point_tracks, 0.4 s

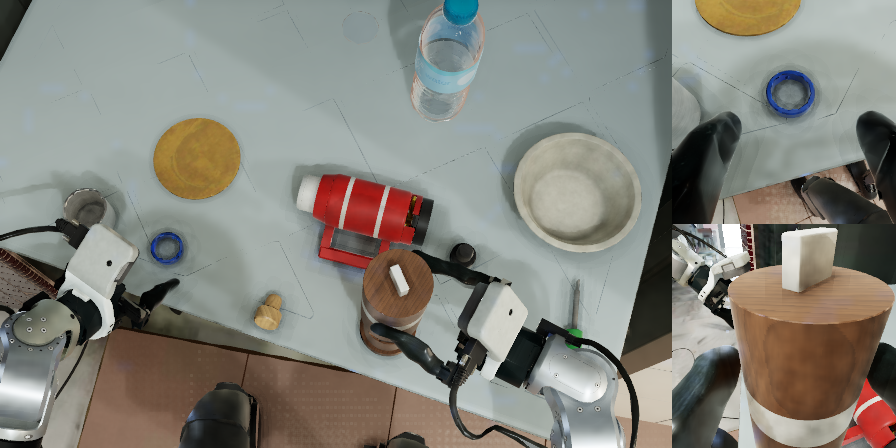R 60 64 781, -87 -44 24, 49 -83 26, 60. L -204 44 922, 42 -38 82, 82 55 -17, 61. Camera 937, 0 -30 -95
0: (524.5, 359.2, 0.752)
1: (380.8, 334.1, 0.771)
2: (423.2, 258.0, 0.791)
10: (67.2, 318.2, 0.823)
11: (173.8, 286.7, 0.915)
12: (114.4, 244.6, 0.929)

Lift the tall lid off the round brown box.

0: (549.4, 341.1, 0.692)
1: (398.5, 298.8, 0.709)
2: (440.7, 232.0, 0.727)
10: (67.2, 318.2, 0.824)
11: (173.7, 286.6, 0.915)
12: (114.7, 244.7, 0.929)
